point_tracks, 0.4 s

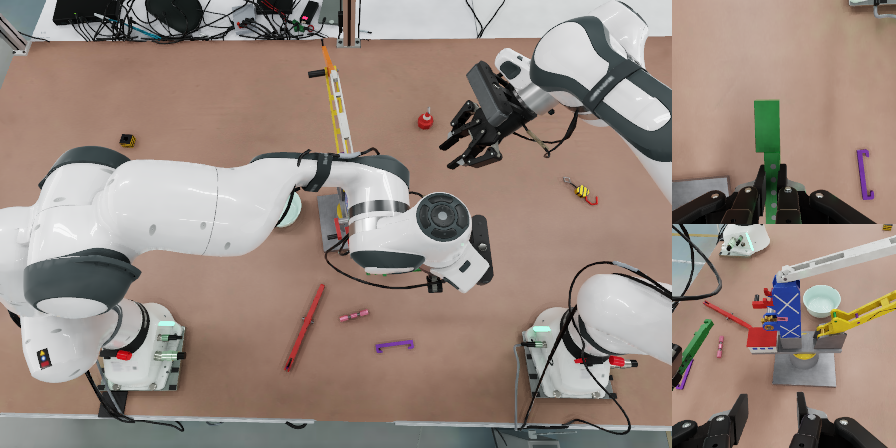R 233 -141 823, -57 46 68, -20 -88 43, 45. L 204 93 861, 19 29 94, 1 95 -30, 12. Camera 1060, -3 -38 -93
0: (499.2, 118.0, 0.742)
1: (454.9, 168.5, 0.809)
2: (444.5, 142.9, 0.837)
10: (433.2, 254.6, 0.748)
11: (431.7, 274.6, 0.856)
12: (430.4, 259.7, 0.866)

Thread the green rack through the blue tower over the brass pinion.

0: (481.2, 87.2, 0.603)
1: (436.9, 140.0, 0.705)
2: (430.5, 105.6, 0.717)
10: (383.8, 197.1, 0.663)
11: (401.3, 219.9, 0.768)
12: (401.5, 209.6, 0.772)
